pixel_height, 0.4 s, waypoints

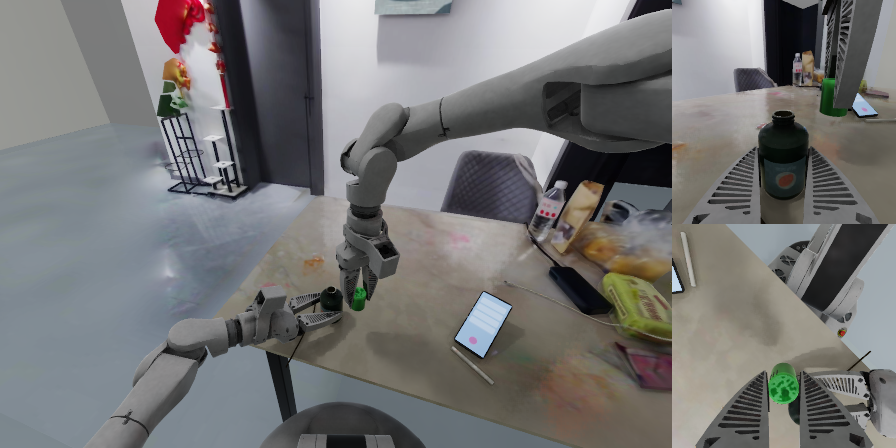R 56 506 440, -1 100 -1, -89 -1 -46, 42. L -13 583 481, 82 26 50, 52 0 -85, 63. Base. Camera 629, 0 56 83, 100 0 0

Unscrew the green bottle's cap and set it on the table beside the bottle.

R368313083500500500490 L330305046500500500482 B499500499
